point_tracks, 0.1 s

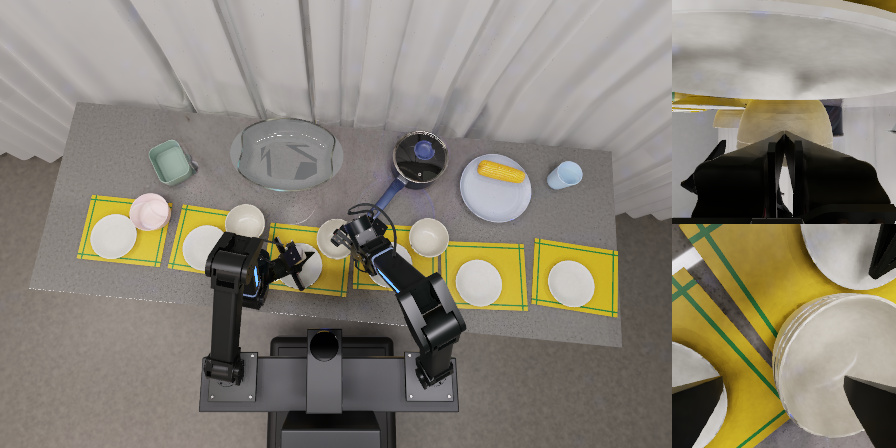R 47 77 1155, -21 6 98, -76 -64 -12, 84. L -74 90 1191, 80 -33 50, -48 -86 20, 0. Camera 1238, 1 -21 -98
0: (363.8, 251.1, 1.038)
1: (365.9, 262.3, 1.161)
2: (338.8, 239.3, 1.149)
10: (275.7, 269.9, 1.131)
11: (309.5, 251.4, 1.193)
12: (312.6, 257.3, 1.189)

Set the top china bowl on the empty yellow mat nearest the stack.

0: (363.9, 251.0, 1.038)
1: (365.6, 261.8, 1.161)
2: (339.4, 239.6, 1.149)
10: (275.7, 269.9, 1.131)
11: (309.5, 251.4, 1.193)
12: (312.6, 257.2, 1.189)
